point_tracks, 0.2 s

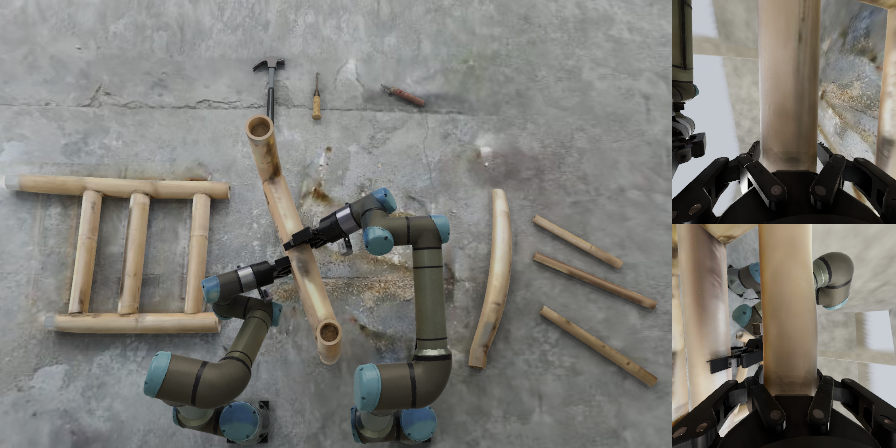R -125 70 1706, -85 43 32, -41 -14 -90, 74. L -97 115 1876, 91 -27 31, -21 35 91, 88. Camera 2158, 1 -31 -95
0: (327.5, 230.6, 1.667)
1: (299.8, 250.1, 1.748)
2: (284.2, 246.8, 1.663)
10: (268.6, 272.1, 1.839)
11: (302.2, 265.7, 1.925)
12: (307.7, 255.7, 1.826)

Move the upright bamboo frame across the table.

0: (327.7, 230.7, 1.667)
1: (296.5, 249.5, 1.729)
2: (287.8, 247.6, 1.682)
10: (265.6, 272.9, 1.835)
11: (299.5, 266.5, 1.921)
12: (304.8, 256.6, 1.822)
